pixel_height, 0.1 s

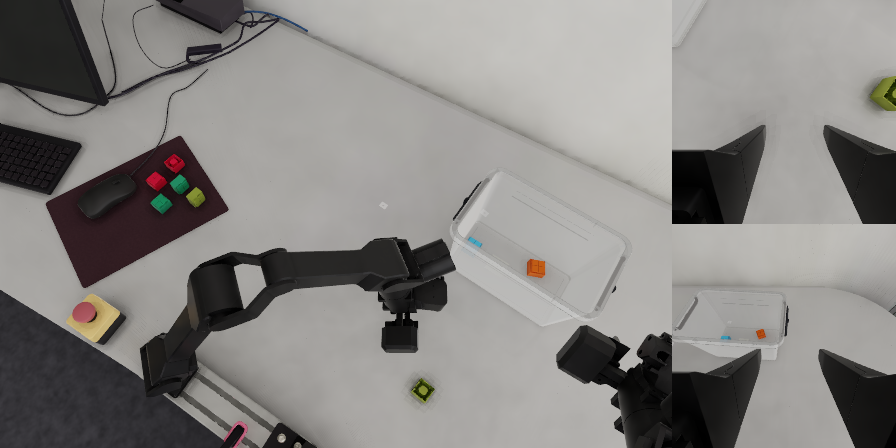R 389 606 107, 42 63 65, 84 0 -55, 53. L 136 875 235, 28 96 -10, -9 -8 -99, 54. Camera 935, 0 90 44, 100 0 0

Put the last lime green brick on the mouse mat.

R636356329500500500500 L420354061504537494501
